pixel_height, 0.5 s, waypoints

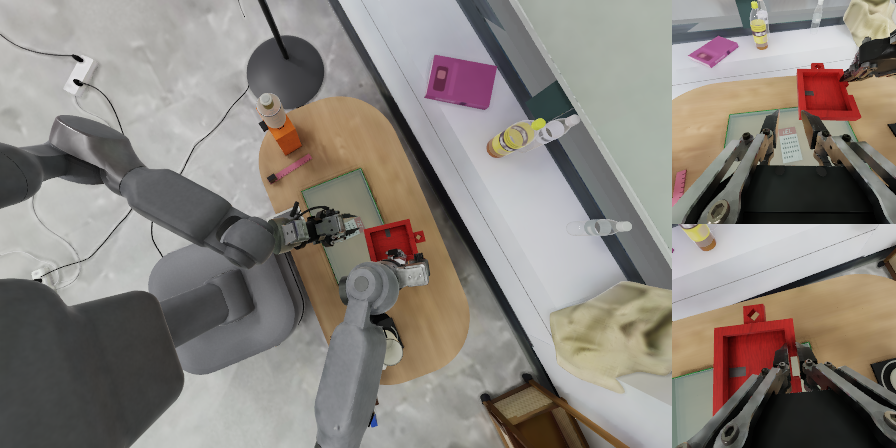R 206 704 -60, 47 88 11, 23 0 -97, 14. L 53 650 46, 77 61 19, 23 0 -97, 32. Camera 841, 0 100 6, 100 0 0

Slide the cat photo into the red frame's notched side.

R399255147500500500486 L359223181500500500501
